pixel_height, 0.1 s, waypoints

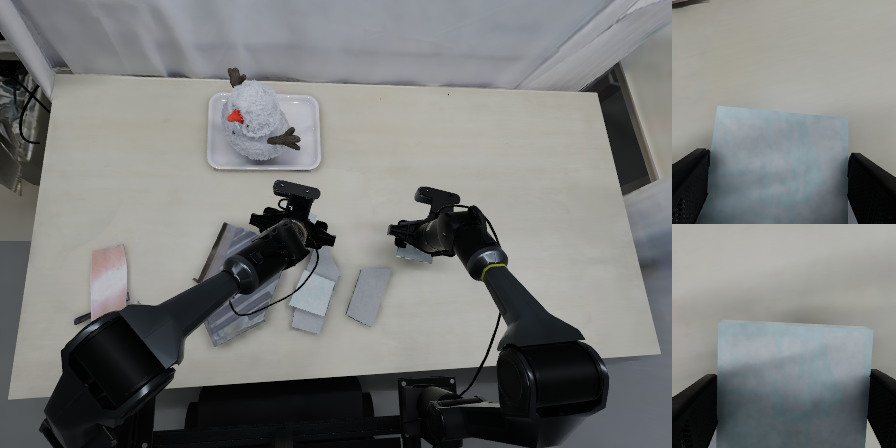R 283 792 181, 3 99 12, 98 -1 -18, 75. L 19 784 207, 10 92 39, 97 0 -25, 74. Camera 871, 12 96 26, 99 -13 0

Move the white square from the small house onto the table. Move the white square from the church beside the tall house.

R439217074499495500459 L318208083500507499460
